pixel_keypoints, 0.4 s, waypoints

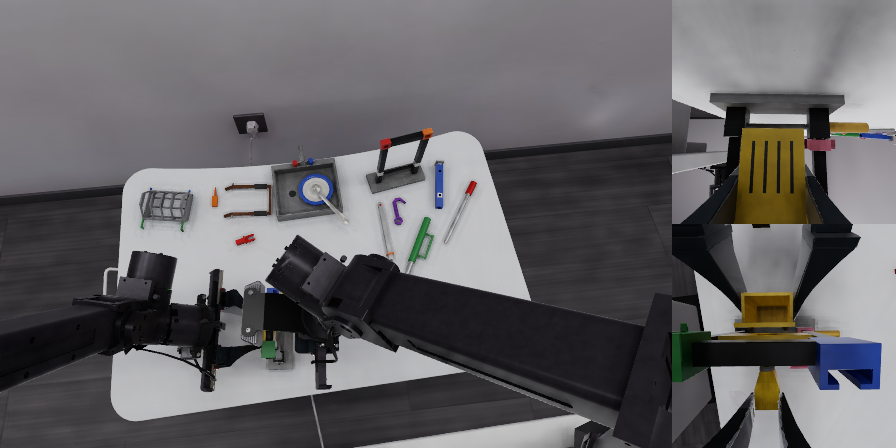R -44 148 626, -33 35 87, -3 -93 37, 17. L -118 166 664, 77 22 59, -3 -93 38, 40. Camera 743, 0 -37 -93

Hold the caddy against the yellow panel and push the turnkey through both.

R497630500470662505470641495 L349650500426650489425670512
